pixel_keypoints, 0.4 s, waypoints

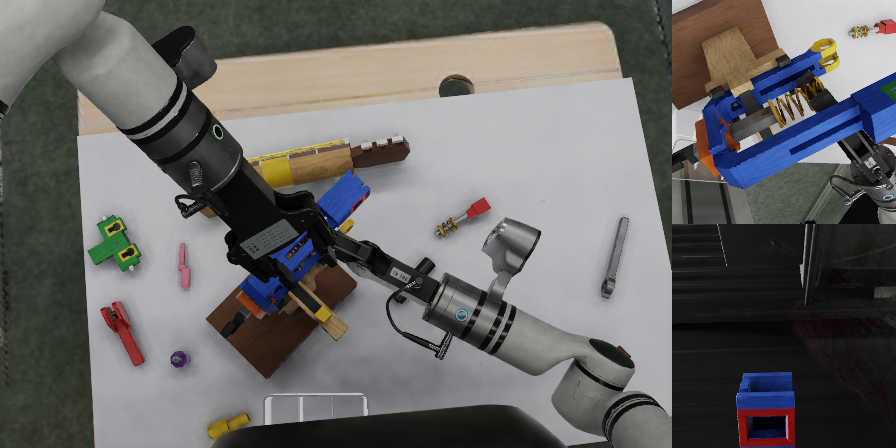R -18 13 812, -88 -46 9, 0 19 98, 26. L -29 36 684, 49 57 66, 85 -48 -21, 38. Camera 1018, 0 -19 -98

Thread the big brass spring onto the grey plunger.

R577604499478524515479529484 L392439500497534499440581501
